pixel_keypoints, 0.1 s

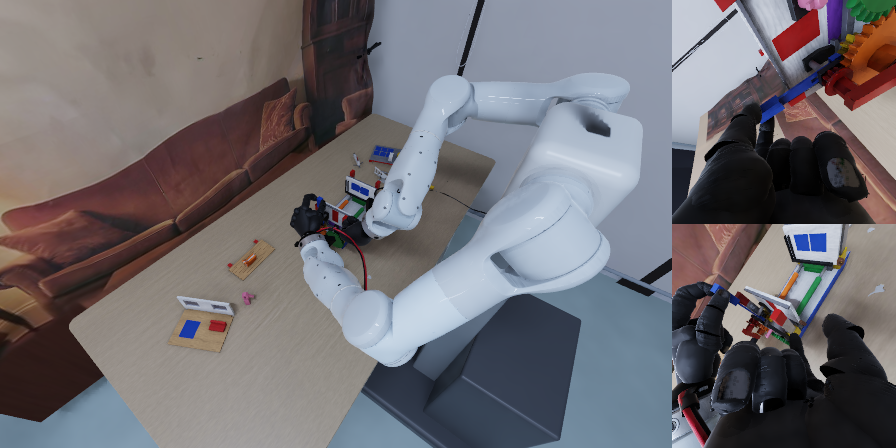R 73 -1 942, 30 -16 94, 81 -47 -34, 44, tips 0 -123 193, 2 -175 196, -6 -136 119, 4 -135 105, 26 -135 103. L -51 -81 960, 56 -76 33, -81 -42 41, 12, tips 22 141 187, 22 165 183, -2 143 106, 14 142 90, 40 133 86. Camera 843, 0 -67 -75

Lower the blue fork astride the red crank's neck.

R513510500514508502533491498t501500500i500500500 L461507506482463503487466509t500500500i500500500l500500500
